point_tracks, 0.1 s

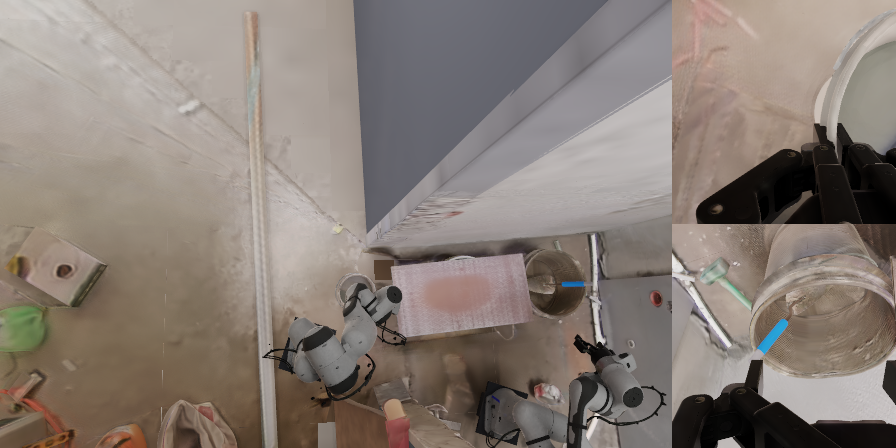R 992 458 1848, 7 -32 94, -95 -32 -4, 89. L 136 374 2095, -26 31 92, -43 -88 17, 8. Camera 2283, 12 -17 -98
0: (601.5, 358.1, 1.734)
1: (599.9, 344.3, 1.850)
2: (574.5, 335.8, 1.846)
10: (375.3, 303.6, 1.985)
11: (364.9, 304.7, 2.098)
12: (367.8, 310.5, 2.093)

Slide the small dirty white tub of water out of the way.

10: (378.0, 313.9, 1.965)
11: (368.2, 315.7, 2.077)
12: (369.8, 320.1, 2.072)
